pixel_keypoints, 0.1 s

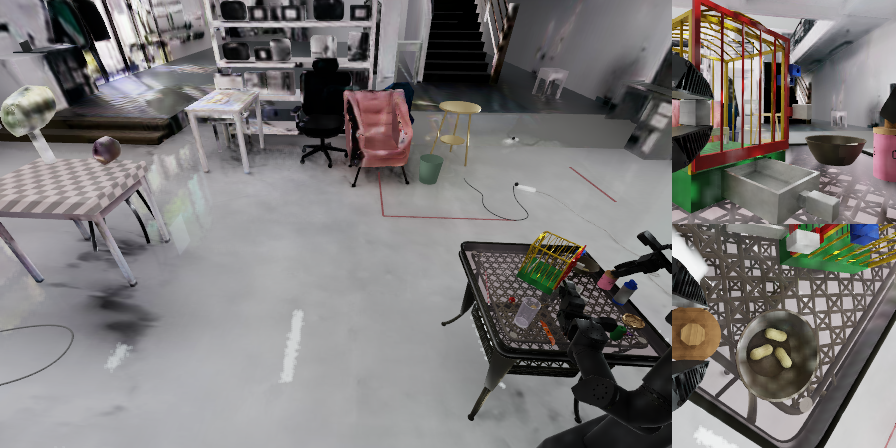R 1217 205 1345, -34 40 85, 80 -35 49, 44. L 944 251 1276, 35 -55 76, 0 81 59, 22. Camera 1055, 0 -81 -59

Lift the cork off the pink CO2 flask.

R810558502776572510778569494 L734623500726593495729588505
